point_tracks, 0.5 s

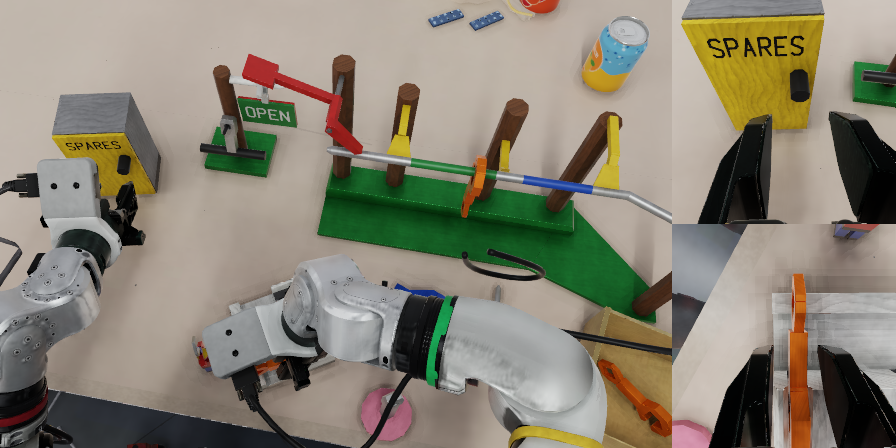R -59 146 626, -31 53 79, -37 -83 42, 25. L -246 -38 646, -4 -61 79, 100 -4 2, 32. Camera 662, 0 -46 -89
0: (312.2, 314.3, 0.532)
1: (287.8, 380.5, 0.616)
2: (273.9, 341.3, 0.635)
10: (79.6, 260.7, 0.551)
11: (136.6, 188.1, 0.646)
12: (89.2, 190.1, 0.645)

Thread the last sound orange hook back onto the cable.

0: (312.1, 314.3, 0.532)
1: (283.8, 369.5, 0.622)
2: (277.6, 352.1, 0.630)
10: (79.5, 260.7, 0.551)
11: (136.7, 188.1, 0.647)
12: (89.0, 190.2, 0.646)
